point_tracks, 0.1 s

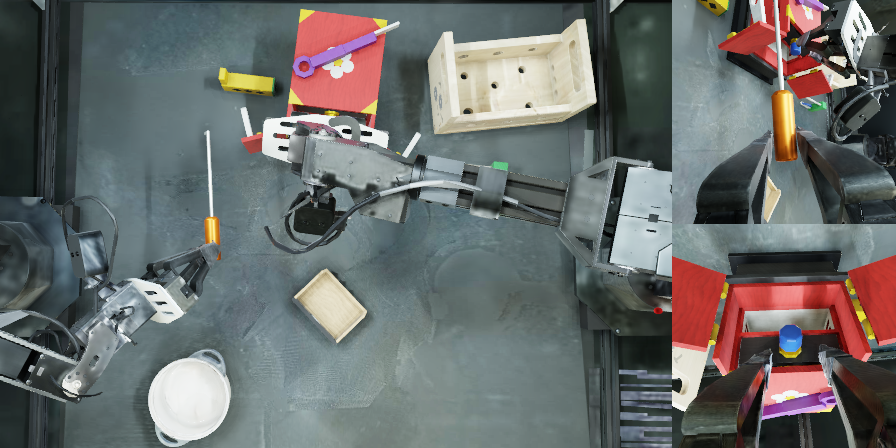R -11 -128 819, 3 -28 96, -99 -12 -1, 33. L -158 33 756, 58 -63 51, 59 -9 -80, 17. Camera 952, 2 -7 -100
0: (323.9, 141.6, 0.704)
1: (347.8, 130.3, 0.819)
2: (308.3, 125.5, 0.819)
10: (133.2, 321.1, 0.695)
11: (213.2, 250.3, 0.741)
12: (200.4, 252.0, 0.770)

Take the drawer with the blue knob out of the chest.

0: (324.8, 139.7, 0.714)
1: (348.7, 129.2, 0.829)
2: (309.1, 124.4, 0.829)
10: (133.4, 321.3, 0.695)
11: (210.4, 250.9, 0.748)
12: (203.4, 251.8, 0.764)
